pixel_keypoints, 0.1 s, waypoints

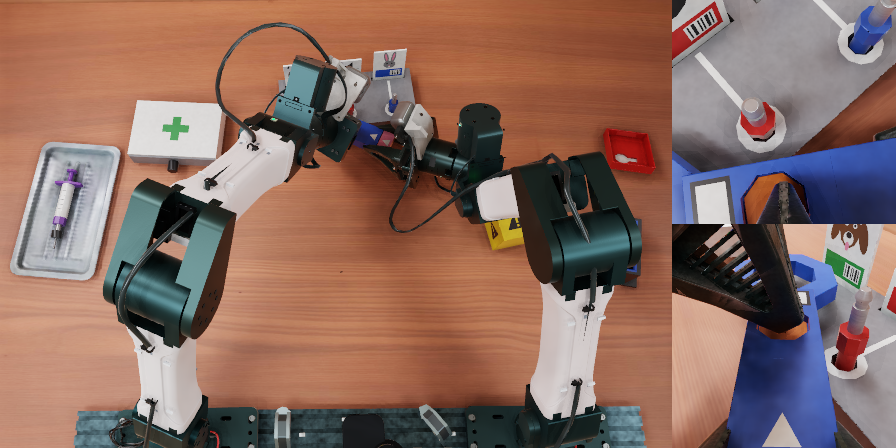R 64 -137 946, -87 -31 39, 43 -86 28, 36. L 9 -164 933, 37 -25 90, 82 53 -19, 0. Camera 897, -1 -32 -95

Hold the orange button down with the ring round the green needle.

R609395478533384478544351476 L472342451510330454500321454
